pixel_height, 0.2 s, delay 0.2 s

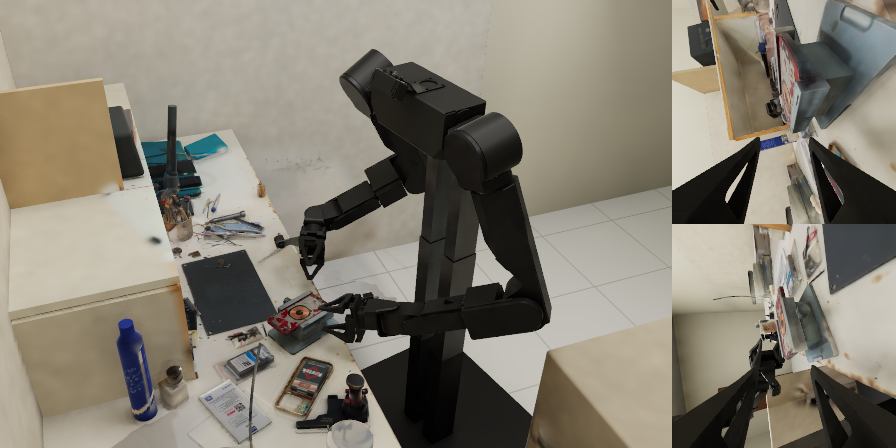R -69 1157 1478, -6 27 -96, 0 96 27, 59. L -26 1167 1298, -95 21 23, 16 97 -20, 56. Base. Camera 1261, 0 56 83, 100 0 0

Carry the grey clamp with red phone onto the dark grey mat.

R310283075500500499500 L314325069500499500499
